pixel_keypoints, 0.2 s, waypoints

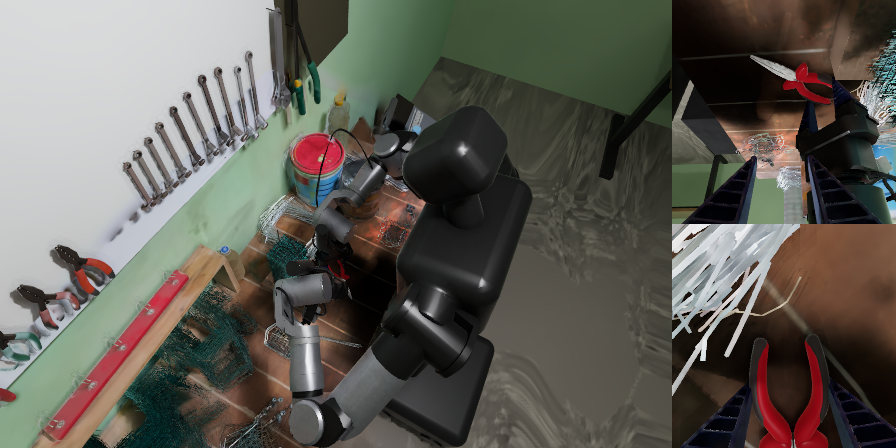R -5 143 1318, -3 47 88, 91 -34 22, 57. L 0 164 1113, 25 9 96, -86 -44 27, 42. Camera 1211, 0 -53 -85

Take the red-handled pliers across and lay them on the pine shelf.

R501535482493561485506553481 L489586500492576499508589501
